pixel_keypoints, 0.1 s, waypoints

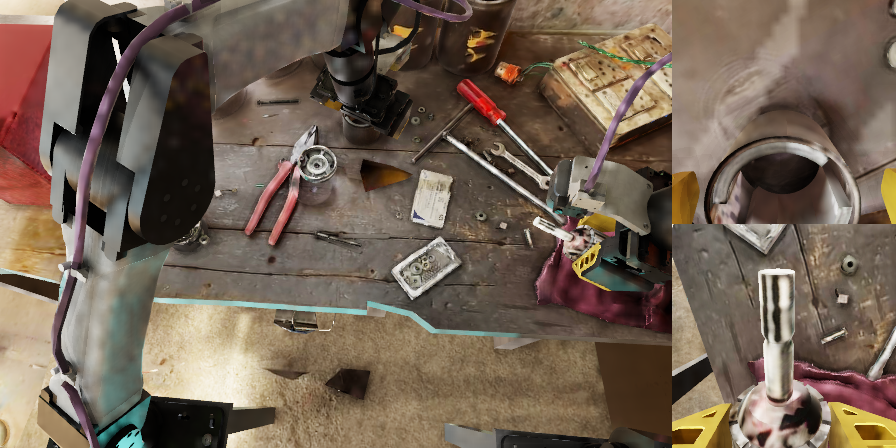R 268 23 439, -27 29 92, 34 -86 37, 40. L 43 -166 621, 18 20 96, 84 48 -26, 81. Camera 547, -5 -40 -92

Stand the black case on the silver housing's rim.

R864478502748544519750520485 L517272502555356503502319500
